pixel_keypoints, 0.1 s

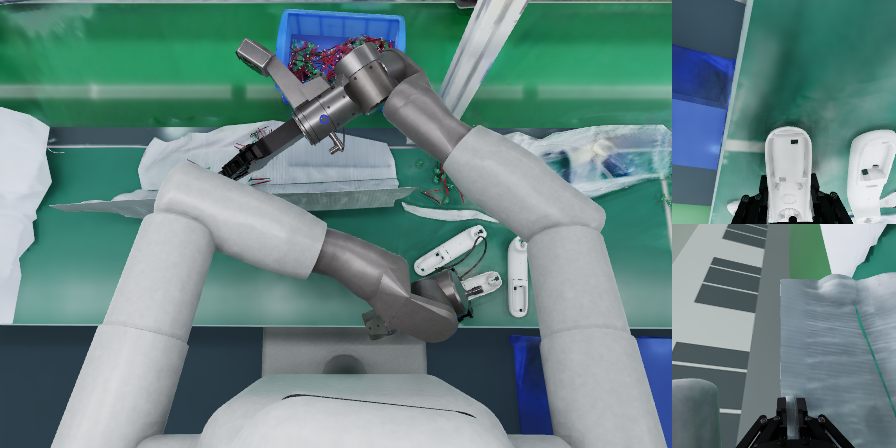R -167 -62 650, -83 56 0, -1 -2 100, 9. L 230 125 825, 40 6 92, -34 -92 20, 34. Camera 854, -1 -21 -98

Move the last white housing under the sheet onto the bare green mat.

R453366500384436507387437494 L614610500623593496626609505
